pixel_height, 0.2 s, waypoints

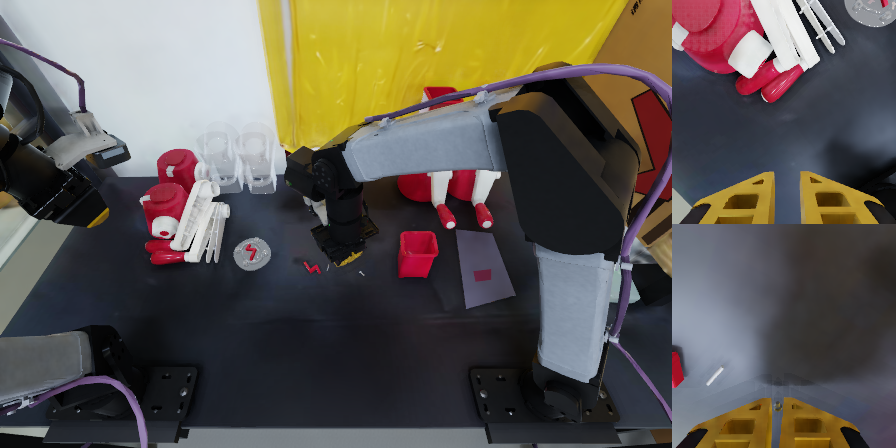R 22 500 319, 4 100 -1, 87 -3 50, 2. L -344 338 289, 15 97 20, 81 -1 -58, 8. Camera 526, 1 78 63, 100 -1 0

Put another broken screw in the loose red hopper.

R357246066499477502498 L097213188501500500499
